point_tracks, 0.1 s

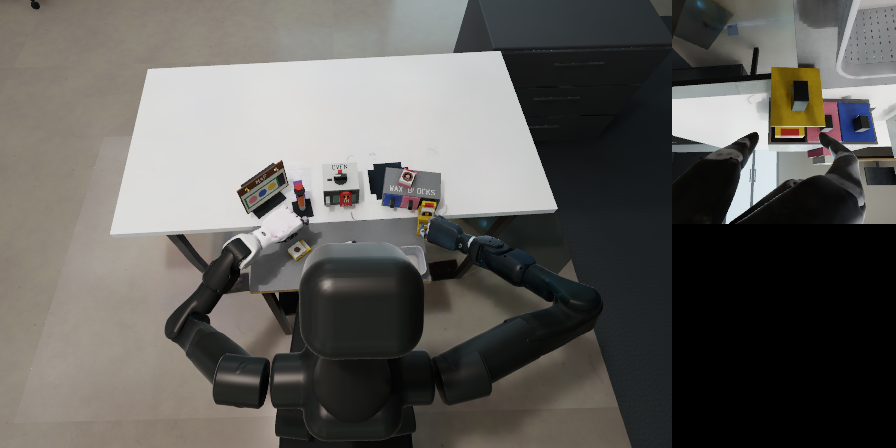R 300 10 1209, 5 -34 94, -100 -6 4, 56, tips 1 85 170, 0 156 180, -12 94 122, -29 102 125, -46 106 121. L -103 15 1171, 29 13 95, 74 -66 -14, 35, tips -3 102 158, -3 161 162, 11 110 106, 31 106 108, 49 108 108. Camera 1174, -1 -46 -89
0: (442.7, 242.6, 1.096)
1: (447.4, 228.1, 1.208)
2: (422.4, 226.6, 1.210)
3: (0.001, 0.085, 0.170)
4: (0.000, 0.156, 0.180)
5: (-0.012, 0.094, 0.122)
6: (-0.029, 0.102, 0.125)
7: (-0.046, 0.106, 0.121)
10: (284.2, 223.5, 1.058)
11: (307.9, 222.8, 1.168)
12: (294.4, 235.0, 1.175)
13: (-0.003, 0.102, 0.158)
14: (-0.003, 0.161, 0.162)
15: (0.011, 0.110, 0.106)
16: (0.031, 0.106, 0.108)
17: (0.049, 0.108, 0.108)

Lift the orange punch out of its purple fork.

0: (442.6, 242.6, 1.096)
1: (448.1, 228.2, 1.208)
2: (421.6, 226.6, 1.210)
3: (0.001, 0.086, 0.170)
10: (270.7, 219.3, 1.078)
11: (301.9, 218.9, 1.174)
12: (291.6, 232.9, 1.186)
